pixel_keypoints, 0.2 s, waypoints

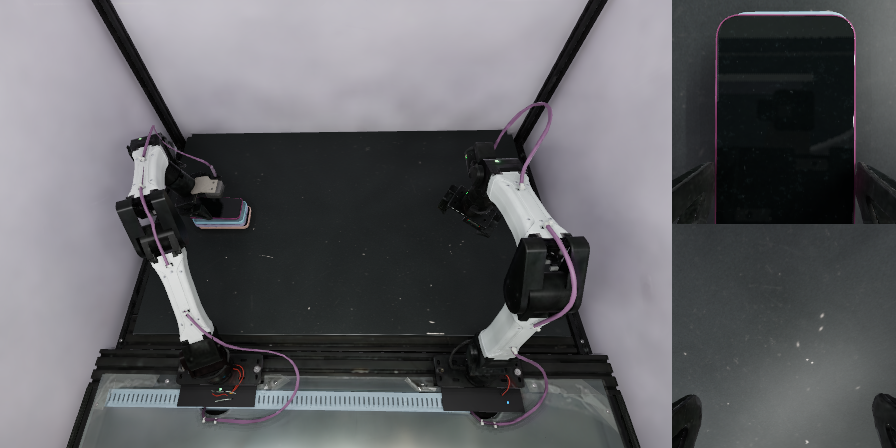R 325 -10 947, 3 37 93, 81 54 -24, 93. L -362 -53 1061, 42 48 77, -3 85 -52, 71. Camera 940, -3 -52 -86

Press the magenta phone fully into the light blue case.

R641465500607478499644511501 L346441504375486515378464494
